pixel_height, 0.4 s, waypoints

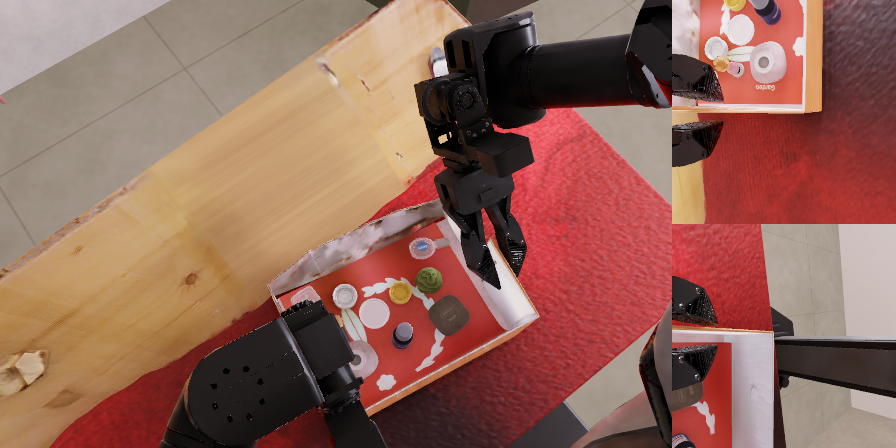R 221 875 291, 35 65 -68, -89 -1 -46, 18. L -42 875 188, -10 98 18, -89 0 -46, 18. Camera 970, 0 92 39, 100 0 0

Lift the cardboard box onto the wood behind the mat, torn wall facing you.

R505276095500500500482 L304356095500500499482
